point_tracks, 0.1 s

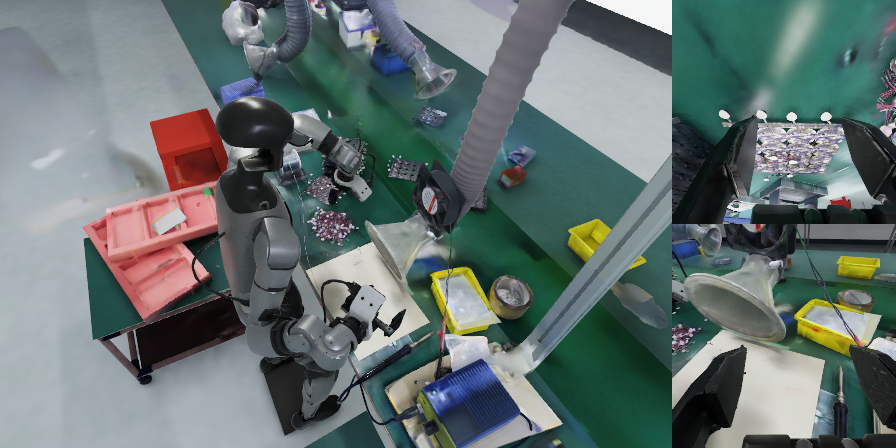R 104 159 836, 64 -38 67, 75 51 -42, 80. L 8 -87 1257, -18 53 83, -58 62 -52, 65. Camera 892, 0 -67 -74
0: (350.6, 332.6, 0.755)
1: (367.0, 286.6, 0.857)
2: (405.4, 314.9, 0.815)
10: (346.1, 171.8, 1.158)
11: (330.5, 204.3, 1.235)
12: (346.2, 188.4, 1.280)

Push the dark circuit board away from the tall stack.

0: (350.6, 332.7, 0.755)
1: (366.9, 286.5, 0.857)
2: (405.4, 314.8, 0.815)
10: (343.4, 174.5, 1.158)
11: (326.8, 206.8, 1.233)
12: (344.1, 191.8, 1.279)
